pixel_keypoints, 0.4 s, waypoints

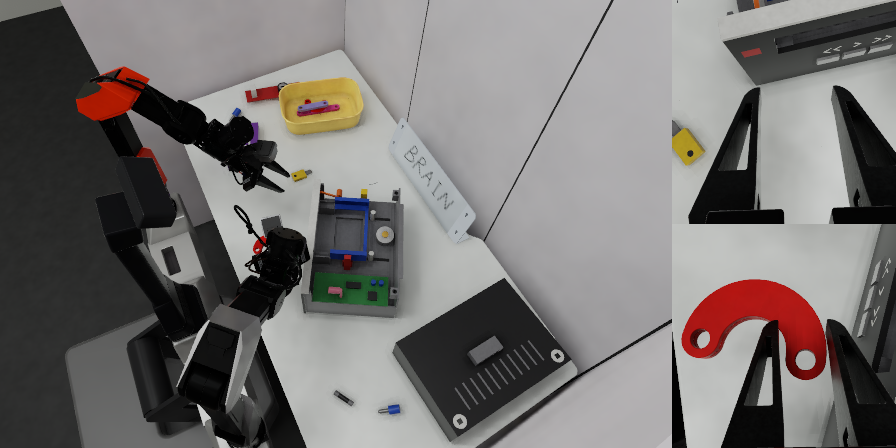R -128 51 1135, -17 -36 92, 97 -25 8, 22. L -136 -103 1199, 77 43 47, -25 88 -41, 36. Camera 1157, 0 -51 -86

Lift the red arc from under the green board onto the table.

R429550589427519582435518580 L374391531409450528418419534
